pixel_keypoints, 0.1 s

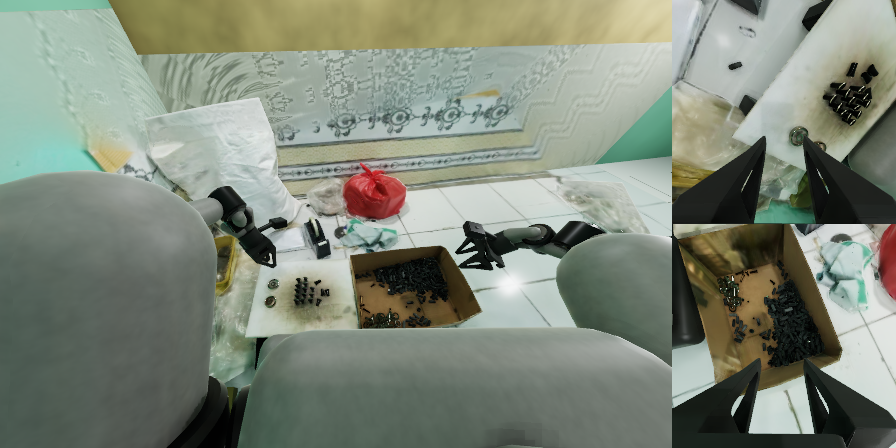R 377 104 639, -56 48 67, 20 -71 68, 49. L -205 117 659, 31 74 60, 66 29 -70, 42. Base. Camera 732, 0 -69 -72

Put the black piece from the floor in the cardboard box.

R668526500627568495622536505 L418508517441558512433541523 B500500500
